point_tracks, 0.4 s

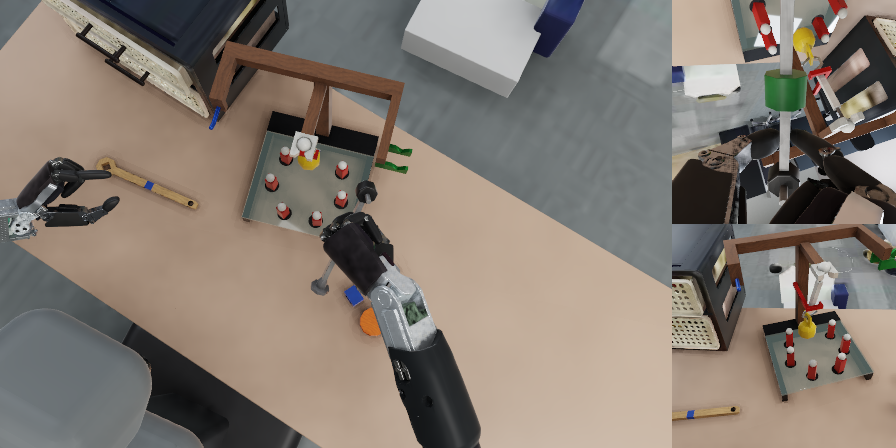R 26 -10 876, -7 -65 75, -93 -22 -28, 8, tips 23 34 156, 9 51 147, -2 34 79, -16 33 80, -26 24 71. L -359 -57 976, 98 -17 11, -7 -79 -60, 41, tips -23 15 163, -11 66 149, 2 34 81, 17 32 80, 27 23 72. Camera 1097, 1 -23 -97
0: (362.8, 277.4, 0.786)
1: (363.2, 219.2, 0.880)
2: (345.3, 214.8, 0.872)
3: (0.023, 0.034, 0.156)
4: (0.009, 0.051, 0.147)
5: (-0.002, 0.034, 0.079)
6: (-0.016, 0.033, 0.080)
7: (-0.026, 0.024, 0.071)
10: (32.9, 200.9, 0.963)
11: (105.2, 172.3, 0.958)
12: (116.3, 203.9, 0.995)
13: (-0.023, 0.015, 0.163)
14: (-0.011, 0.066, 0.149)
15: (0.002, 0.034, 0.081)
16: (0.017, 0.032, 0.080)
17: (0.027, 0.023, 0.072)

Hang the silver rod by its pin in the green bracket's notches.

0: (394.2, 269.6, 0.847)
1: (406.3, 197.3, 0.906)
2: (393.3, 194.7, 0.904)
10: (15.1, 202.6, 0.984)
11: (80.7, 163.1, 0.979)
12: (97.2, 199.7, 1.011)
13: (-0.023, 0.016, 0.163)
